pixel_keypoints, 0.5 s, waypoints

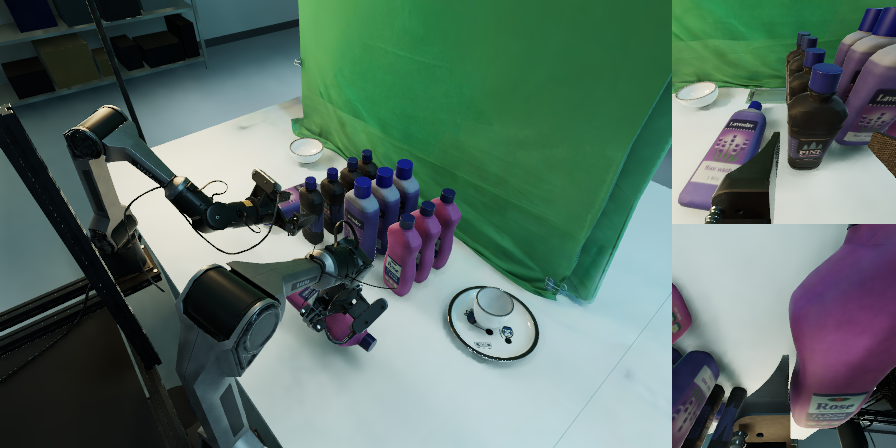R -17 179 829, -19 54 82, -68 54 -50, 79. L -93 -41 973, 74 -13 66, 61 54 -57, 99. Camera 771, 0 -73 -68

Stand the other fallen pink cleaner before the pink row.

R500594440509595445495633483 L383456503441484477423444500
